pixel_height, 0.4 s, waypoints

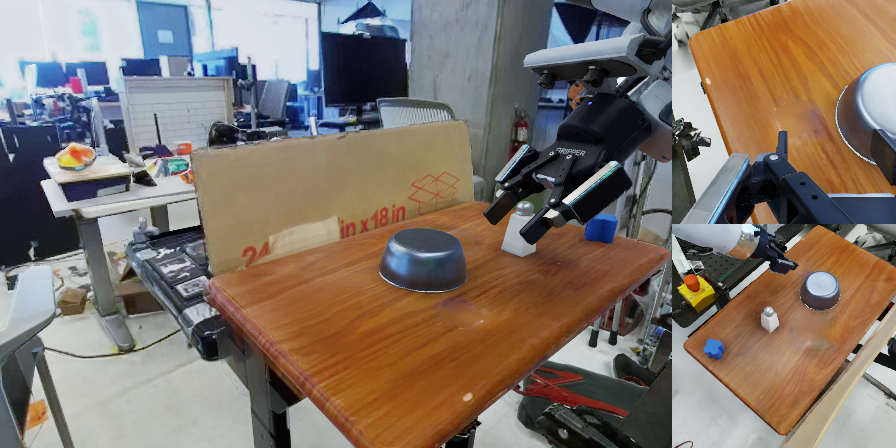R 193 153 421, -69 70 -17, -22 3 98, 64. Camera 245, 0 34 94, 100 0 0

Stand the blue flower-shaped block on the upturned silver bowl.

R578174130529455466501
